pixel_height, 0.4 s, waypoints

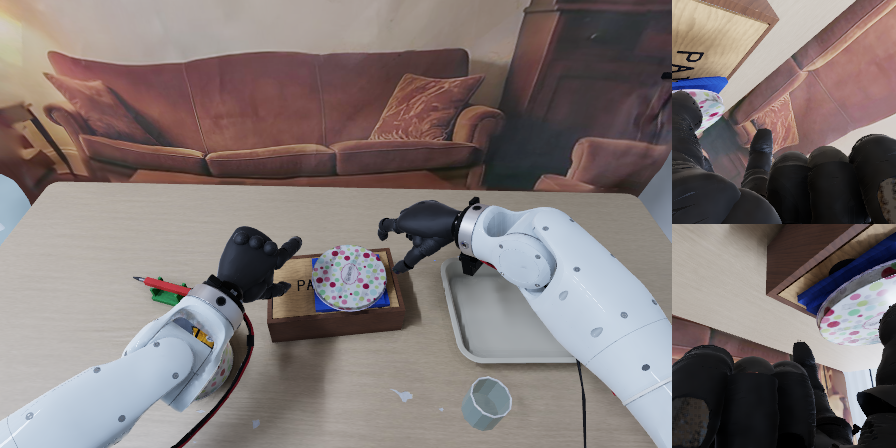R 110 552 449, -62 77 -17, 28 0 -96, 61, tips -11 -112 197, -6 -187 201, -6 -136 119, 4 -134 105, 26 -135 103. L -101 536 415, 42 81 40, 23 -53 82, 58, tips -1 118 198, 8 191 197, -1 143 106, 14 142 90, 39 133 86. Camera 686, -1 73 69, 100 1 0

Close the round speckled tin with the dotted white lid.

R399253134500500500499t500500500 L293274139450460463502t501500500i500499500
